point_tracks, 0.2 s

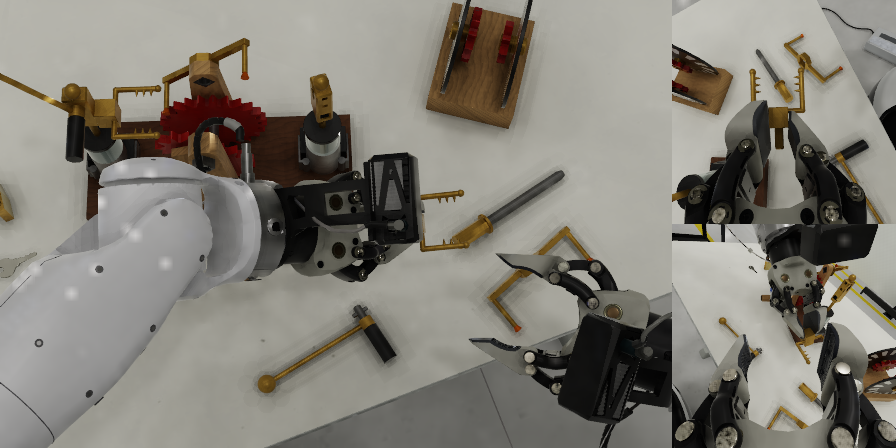R 125 60 748, -92 -29 24, 29 -96 -5, 64. L 62 1 839, 83 -3 56, 7 100 -5, 17. Camera 925, 0 -31 -95
0: (648.1, 350.4, 0.719)
1: (478.7, 351.0, 0.750)
2: (510.7, 249.5, 0.746)
10: (290.6, 229.1, 0.772)
11: (408.3, 245.7, 0.838)
12: (405.3, 203.7, 0.840)

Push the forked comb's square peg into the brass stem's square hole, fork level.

0: (652.5, 309.5, 0.722)
1: (485.0, 320.9, 0.758)
2: (509.8, 218.3, 0.749)
10: (267.4, 227.7, 0.760)
11: (390.7, 234.7, 0.823)
12: (390.2, 211.6, 0.823)
